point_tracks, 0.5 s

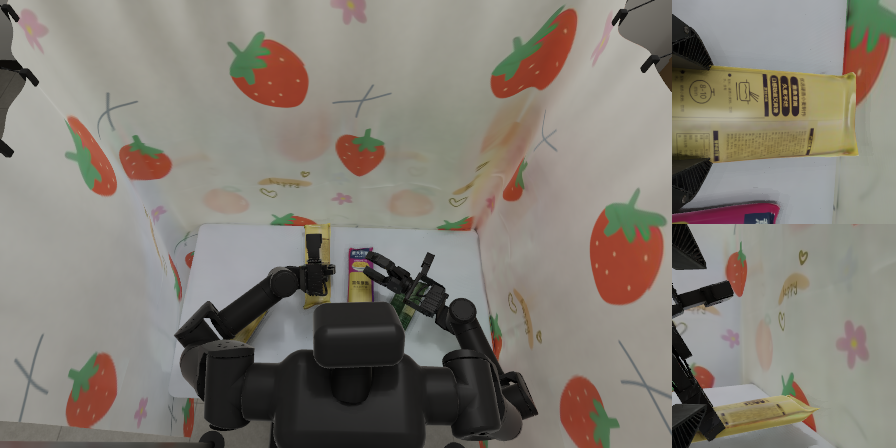R 78 112 1253, -84 -47 25, 0 48 88, 108. L -62 152 1377, 1 0 100, 100 -4 -1, 75. Camera 1333, 1 -48 -88
0: (394.7, 279.1, 1.222)
1: (362.0, 251.2, 1.197)
2: (359.7, 267.6, 1.309)
10: (315.9, 272.5, 1.257)
11: (331.6, 267.7, 1.377)
12: (304.1, 268.6, 1.378)

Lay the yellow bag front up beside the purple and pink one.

0: (394.8, 279.1, 1.222)
1: (362.0, 251.2, 1.197)
2: (359.8, 267.6, 1.309)
10: (307.0, 268.7, 1.213)
11: (332.3, 260.7, 1.313)
12: (310.8, 264.6, 1.339)
